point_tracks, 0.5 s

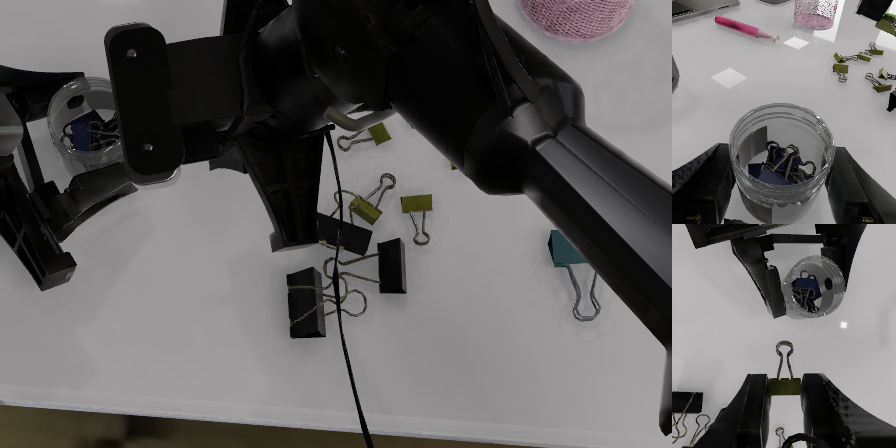R -62 -56 814, -39 16 91, -18 -98 10, 17. L -149 -54 888, 76 -29 57, 52 81 -28, 49. Camera 853, 5 -33 -94
0: (304.6, 69.6, 0.706)
1: (231.2, 156.9, 0.813)
2: (219.6, 92.8, 0.816)
10: (-89.4, 190.5, 0.819)
11: (120.6, 180.9, 0.878)
12: (66.8, 91.4, 0.898)

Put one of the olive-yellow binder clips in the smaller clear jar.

0: (190.9, 40.4, 0.724)
1: (116.0, 112.2, 0.829)
2: (104.8, 57.3, 0.829)
10: (-89.4, 190.6, 0.819)
11: (118.3, 177.2, 0.879)
12: (68.9, 95.3, 0.897)
